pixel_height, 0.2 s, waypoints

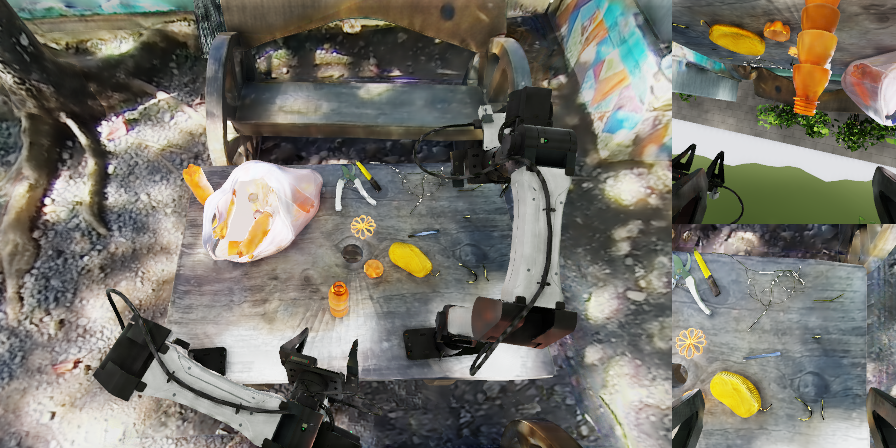R 280 628 456, -2 88 48, 100 -2 7, 98. L -19 743 144, 31 40 86, -95 17 26, 98. Camera 937, -1 88 47, 100 1 0

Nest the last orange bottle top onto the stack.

R478171309500500500501 L331340199502500499501
